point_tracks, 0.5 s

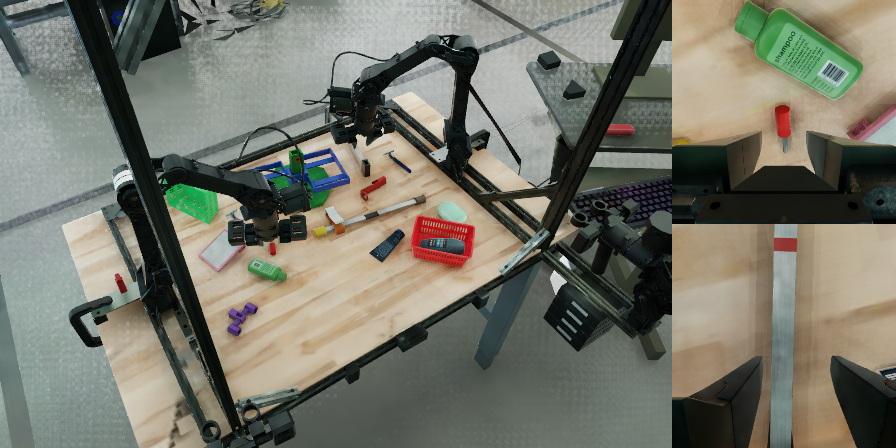R 75 -240 1544, -6 51 86, 95 -24 21, 38. L -165 48 1287, -2 43 90, -100 8 -6, 38. Camera 1036, 0 -67 -74
0: (365.2, 117.8, 1.440)
1: (351.8, 146.9, 1.537)
2: (369.7, 142.9, 1.550)
10: (265.7, 222.3, 1.178)
11: (259.4, 243.9, 1.285)
12: (282.2, 242.0, 1.288)

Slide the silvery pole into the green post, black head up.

0: (362.7, 119.5, 1.445)
1: (349.5, 148.6, 1.541)
2: (367.3, 144.9, 1.553)
10: (266.8, 221.7, 1.183)
11: (260.0, 244.6, 1.288)
12: (282.4, 242.6, 1.292)
